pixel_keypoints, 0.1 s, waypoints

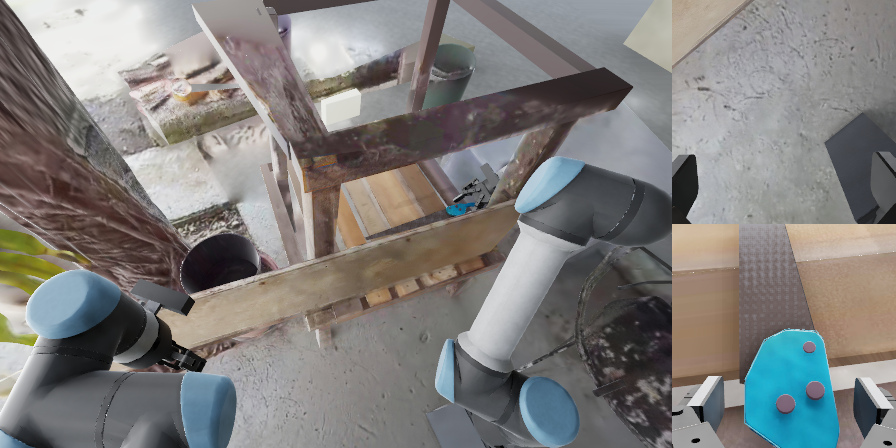R 441 -58 1152, -67 52 52, -19 -81 56, 66. L -292 246 596, -1 56 83, 95 27 -17, 85. Camera 941, 1 -57 -82

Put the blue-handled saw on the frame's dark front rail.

R654447503627491503618463503 L309675500
